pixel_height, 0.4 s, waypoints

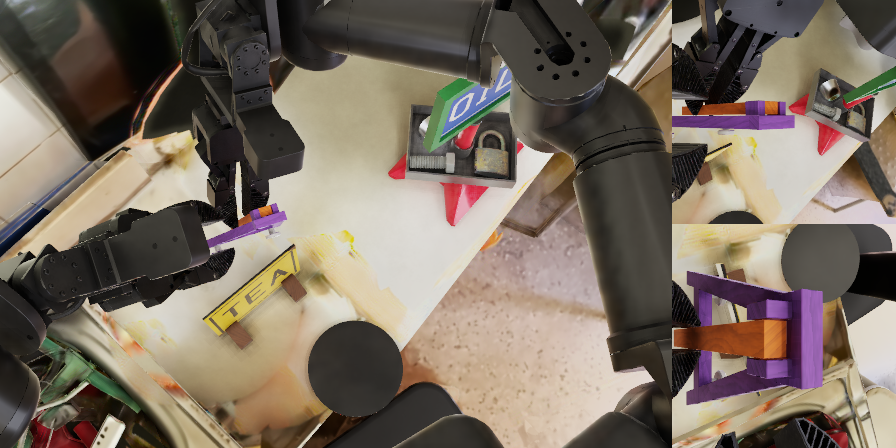R -118 806 276, -7 89 -45, -88 -26 -39, 14. L -132 721 220, 47 78 41, 31 29 -91, 31. Camera 1040, 0 95 31, 100 0 0

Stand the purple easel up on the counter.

R240214235500500500486 L225236307501499500501
